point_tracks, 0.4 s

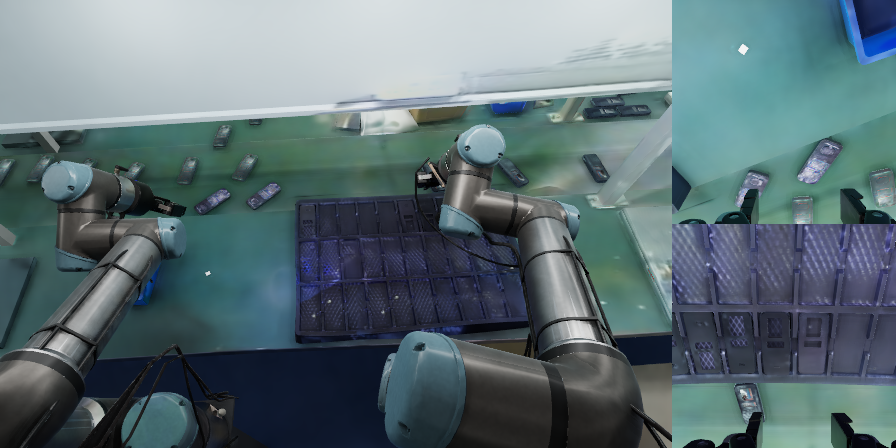R 248 -98 1002, -1 11 99, -100 7 -2, 52. L -406 -43 1006, 21 9 97, -92 -31 23, 61. Camera 1028, -2 -55 -83
0: (451.3, 172.4, 0.883)
1: (451.7, 183.1, 1.003)
2: (422.5, 185.2, 1.002)
10: (138.1, 199.0, 0.889)
11: (157.8, 201.7, 1.015)
12: (184.9, 211.4, 0.997)

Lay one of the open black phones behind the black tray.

0: (441.8, 174.8, 0.918)
1: (442.9, 185.4, 1.038)
2: (414.9, 187.2, 1.036)
10: (143.5, 197.3, 0.926)
11: (163.7, 199.9, 1.052)
12: (188.8, 210.8, 1.031)
